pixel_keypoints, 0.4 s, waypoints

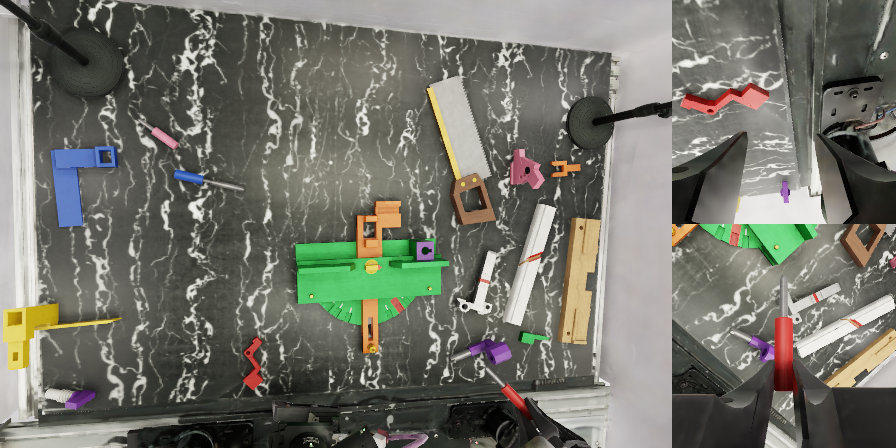R 257 253 517, -36 -58 73, 63 -73 -27, 13. L -94 330 638, -19 3 98, -11 99 -5, 50. Camera 723, 18 6 -98

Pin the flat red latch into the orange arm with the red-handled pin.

R765893500683785497694771504 L441848538422807527443748526
